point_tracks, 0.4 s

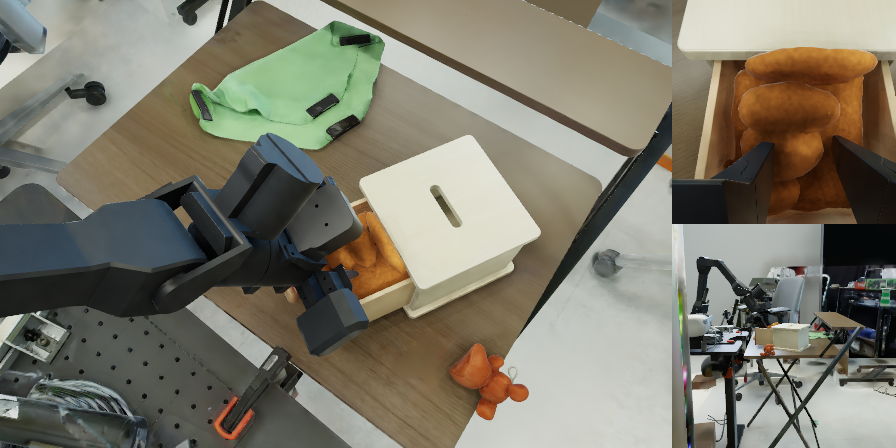R 5 39 558, 58 9 81, 43 81 -40, 32. Camera 610, 0 -45 -90
0: (265.2, 255.3, 0.460)
1: (330.9, 240.6, 0.568)
2: (351.3, 280.3, 0.548)

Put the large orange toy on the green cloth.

0: (279.0, 228.0, 0.426)
1: (335.1, 229.5, 0.539)
2: (354.6, 266.8, 0.520)
